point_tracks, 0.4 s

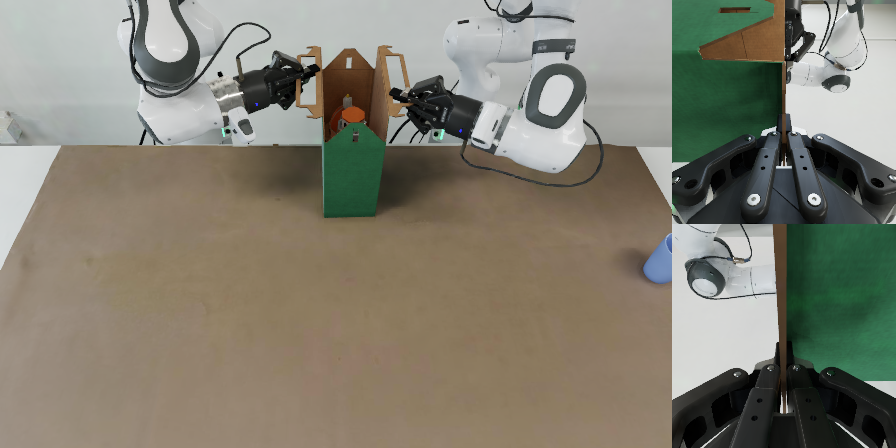R -47 -315 922, 85 -42 31, -2 57 82, 3. L 119 -255 884, -88 -40 26, 2 -58 -81, 3. Camera 878, 2 -58 -81
0: (260.0, 89.1, 0.884)
1: (313.0, 65.5, 0.913)
2: (313.2, 75.1, 0.932)
10: (454.4, 114.4, 0.853)
11: (397.2, 89.2, 0.874)
12: (395.7, 98.7, 0.893)

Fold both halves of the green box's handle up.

0: (259.4, 89.3, 0.885)
1: (312.3, 57.3, 0.897)
2: (312.8, 83.6, 0.949)
10: (455.3, 115.0, 0.851)
11: (399.8, 80.6, 0.857)
12: (395.3, 106.7, 0.908)
